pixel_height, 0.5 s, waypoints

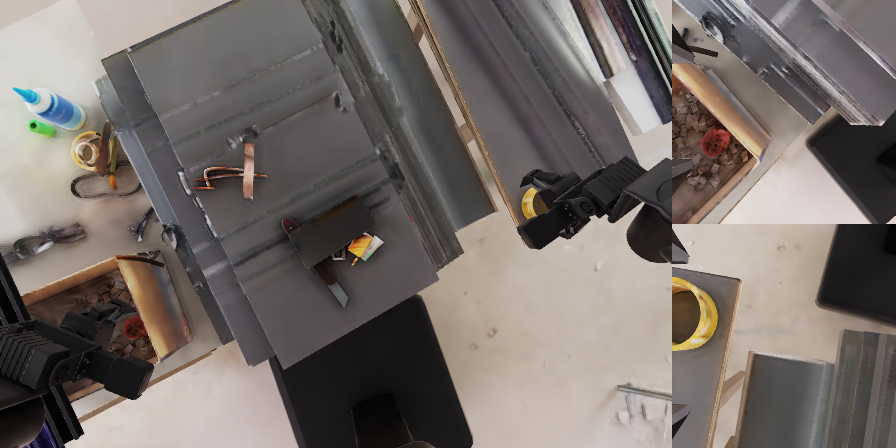R 420 920 67, -7 100 -5, -57 0 82, 96. L -332 808 -149, 12 99 -4, -35 0 -94, 70. Camera 1133, 3 100 4, 100 -3 0

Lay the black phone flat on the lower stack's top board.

R506210306504464497499 L119333325500500500501
